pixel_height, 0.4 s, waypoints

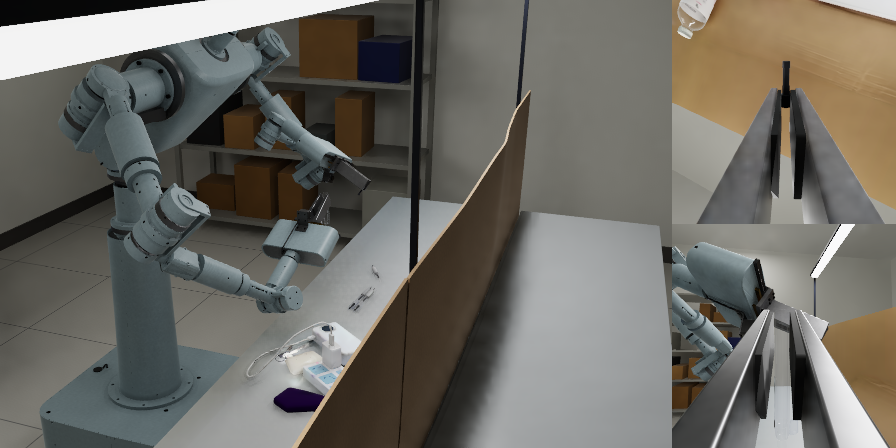R -30 567 1708, 38 -47 80, 90 -1 -44, 9. L 66 548 1800, 71 39 -58, 44 39 81, 5. Camera 867, 0 34 94, 100 0 0

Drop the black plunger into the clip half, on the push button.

R324202300500500500494 L343180341505508459498
